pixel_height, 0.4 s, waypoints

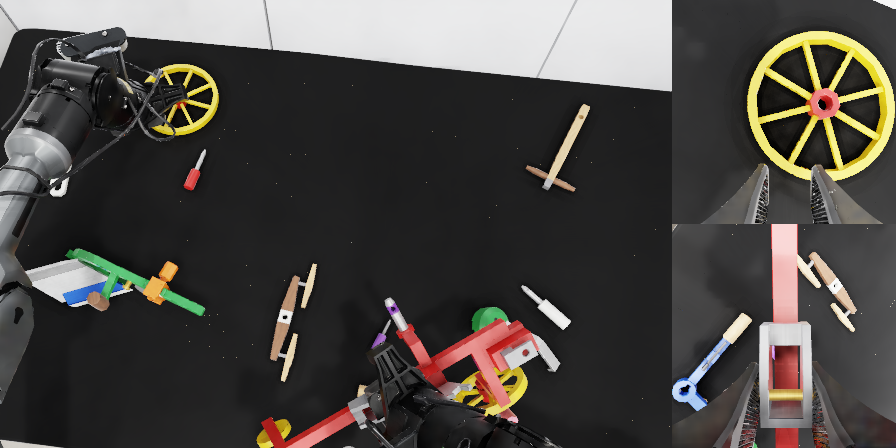R 46 626 59, -33 89 32, -47 -45 76, 23. L -255 732 447, 2 90 44, 97 -13 22, 21. Camera 800, 0 93 36, 100 0 0

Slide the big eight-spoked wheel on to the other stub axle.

R383417167504481494477 L139100062505509509499
